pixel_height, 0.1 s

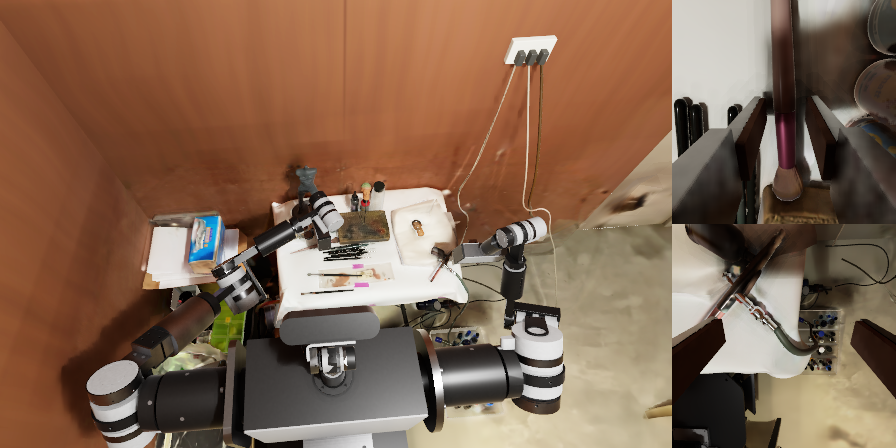R 422 1198 608, -5 97 25, 100 4 7, 74. L -71 1265 721, -2 100 5, -27 -5 96, 24. Camera 1285, -1 84 54, 100 1 0

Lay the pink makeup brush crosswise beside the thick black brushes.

L320243018500500500495
